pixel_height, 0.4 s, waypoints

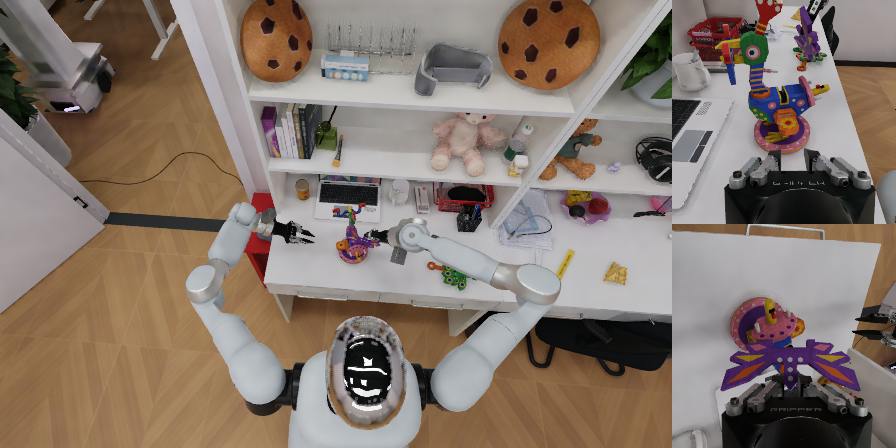R 110 1223 642, -45 78 43, -87 -50 1, 16. L -108 1301 671, 83 55 -2, -1 -1 -100, 28. Camera 1442, -1 87 49, 100 1 0

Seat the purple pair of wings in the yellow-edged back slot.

R359232208537490466484 L312239141500500500501
